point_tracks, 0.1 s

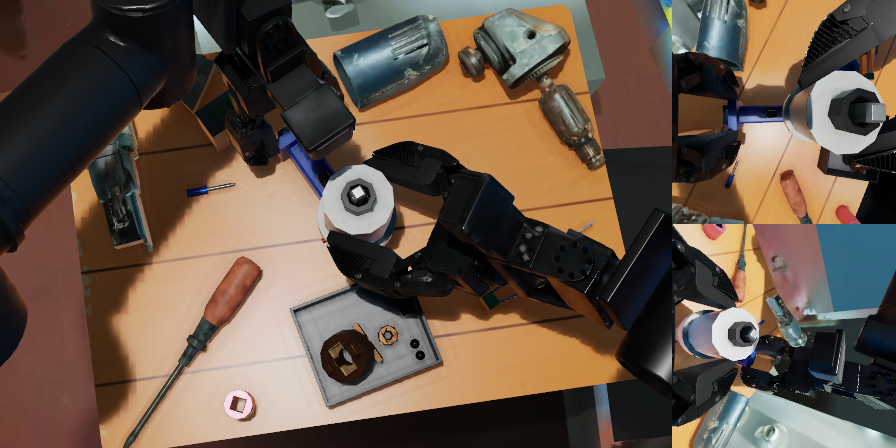R 11 -21 921, -78 -27 56, 43 -89 17, 65. L -43 -93 1010, 14 38 92, -82 56 -11, 44. Camera 1016, 0 -19 -98
0: (455.5, 236.4, 0.853)
1: (328.8, 241.2, 0.913)
2: (367.0, 162.3, 0.928)
10: (271.8, 75.5, 0.900)
11: (268.9, 151.9, 1.006)
12: (319.6, 118.0, 1.013)

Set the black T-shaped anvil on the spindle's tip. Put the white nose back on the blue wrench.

0: (454.8, 237.8, 0.858)
1: (331.6, 236.4, 0.919)
2: (364.0, 169.7, 0.932)
10: (271.8, 75.4, 0.900)
11: (274.2, 148.3, 1.007)
12: (314.3, 121.6, 1.013)
